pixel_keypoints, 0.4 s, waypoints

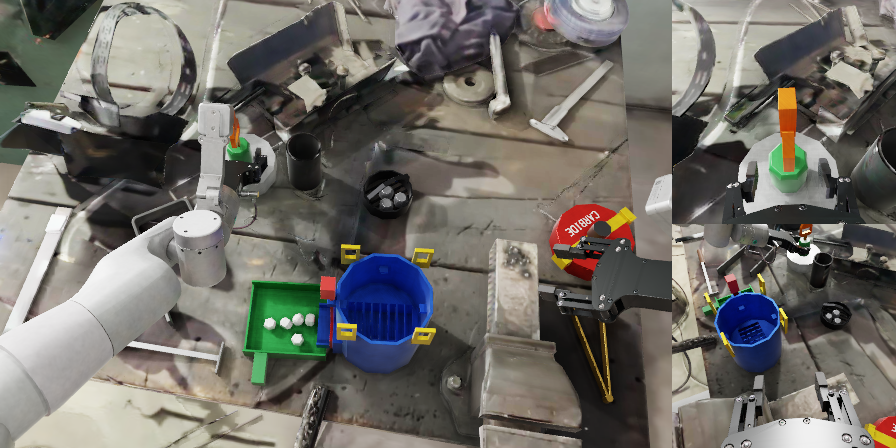R 247 53 658, -73 -7 68, 46 -79 41, 48. L -158 -109 968, 4 -56 83, 100 4 -2, 58. Camera 879, 0 -46 -89

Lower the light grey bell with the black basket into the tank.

R847596500714615499734533502 L390450515426394514382391513
